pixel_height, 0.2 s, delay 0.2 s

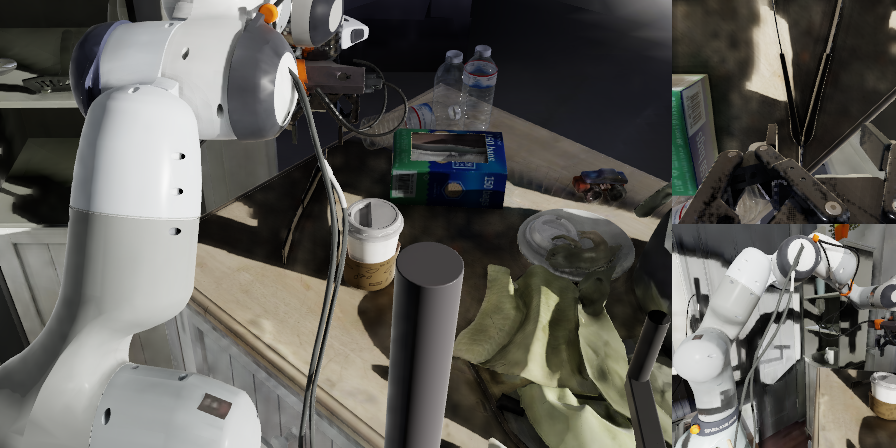R -32 728 1127, 0 100 0, -100 0 6, 74. Camera 836, 0 63 78, 100 0 0

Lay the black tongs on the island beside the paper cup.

R321171043500501500499
